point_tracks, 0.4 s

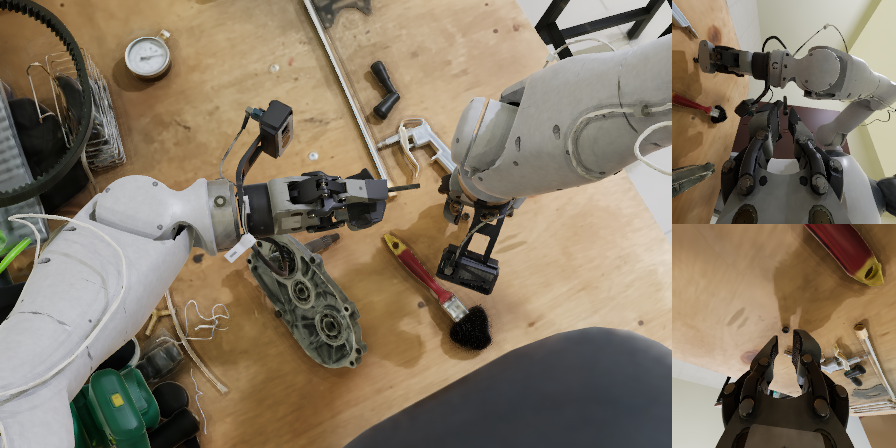R 175 -19 1031, 1 26 97, -94 -32 9, 19. L 43 -33 838, 98 -15 12, 6 -37 -93, 7. Camera 1017, 0 -26 -97
0: (485.7, 181.0, 0.915)
1: (483.9, 214.3, 1.029)
2: (455.5, 204.9, 1.033)
10: (264.2, 209.2, 0.824)
11: (377.7, 187.5, 0.826)
12: (375.1, 197.7, 0.851)

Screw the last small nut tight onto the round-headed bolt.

0: (485.9, 180.9, 0.915)
1: (484.3, 214.4, 1.029)
2: (455.3, 204.8, 1.033)
10: (262.6, 191.7, 0.830)
11: (376.3, 177.4, 0.823)
12: (375.7, 184.7, 0.842)
